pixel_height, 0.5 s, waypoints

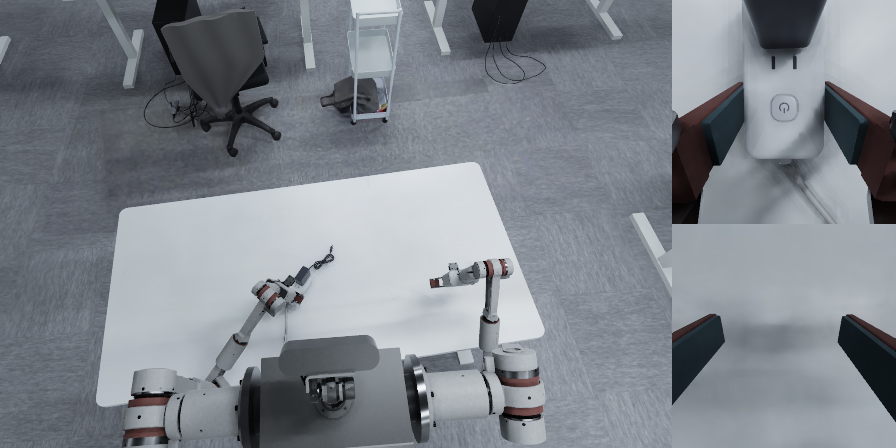R 346 1323 496, -4 97 24, 99 2 10, 78. L -177 1387 494, 19 94 29, 83 0 -56, 50. Camera 1409, -2 87 49, 100 2 0

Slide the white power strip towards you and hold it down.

R446284086500500500500 L295294021499500499457
